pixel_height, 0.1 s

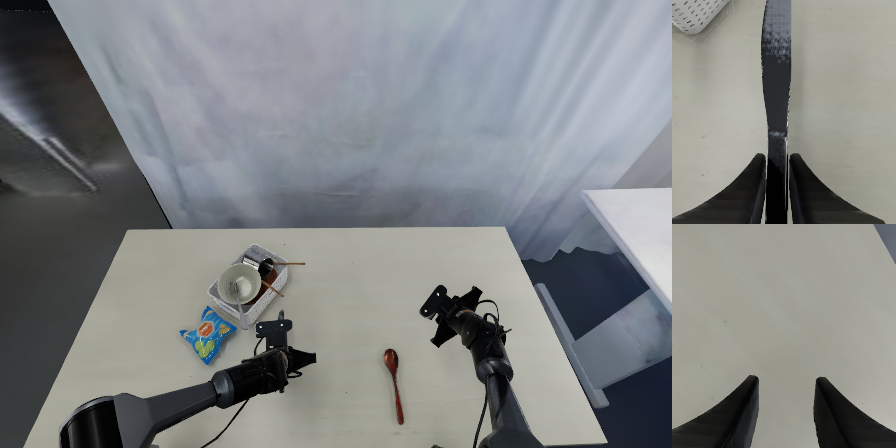R 303 780 400, 3 78 62, 61 -51 61, 30. L -107 838 301, -7 88 47, 99 1 12, 11. Camera 955, 2 75 66, 100 -3 0

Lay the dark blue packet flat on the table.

R446310176500500500501 L290370086502511500489
